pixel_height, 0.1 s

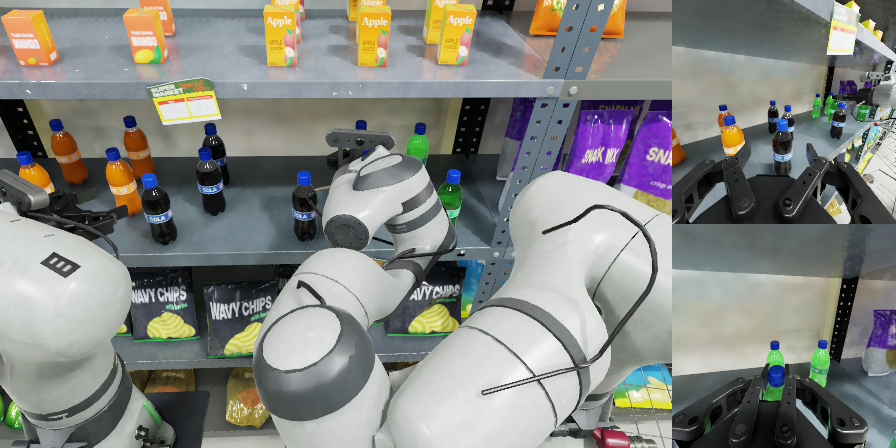R 69 526 871, 14 16 98, 99 0 -14, 27. L -402 534 692, 55 17 82, 83 -1 -56, 88. Camera 690, 1 64 77, 100 -2 0

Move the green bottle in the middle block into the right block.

R364155154499501500473 L111201156500500500501
